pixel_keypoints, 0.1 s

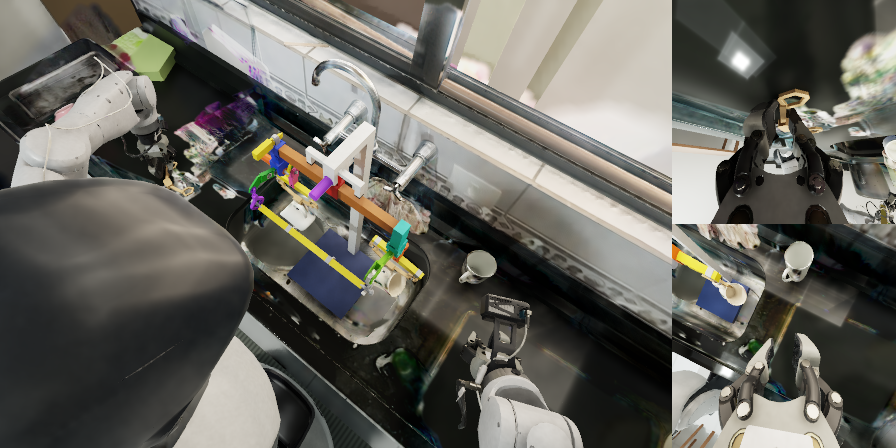R 274 216 704, 14 -21 97, 97 21 -10, 27. L -499 -154 1107, 3 68 73, 98 -15 10, 13. Camera 931, 0 -45 -89

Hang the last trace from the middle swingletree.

R663730500630666501659676500 L316371500336421500327423500
